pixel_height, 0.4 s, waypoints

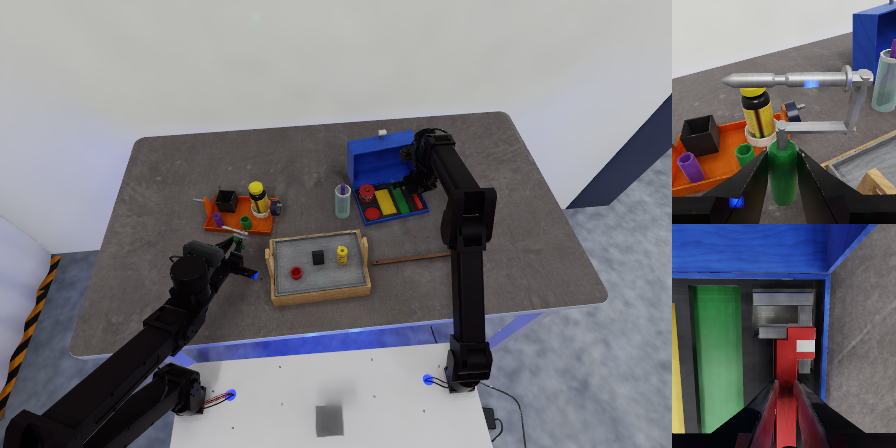R 240 854 677, -4 98 18, 97 -1 25, 13. L -238 710 418, 24 30 92, 95 10 -28, 18. Camera 881, 0 83 55, 100 1 0

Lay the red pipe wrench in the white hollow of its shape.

R415193026500500500513 L236242172496505503482
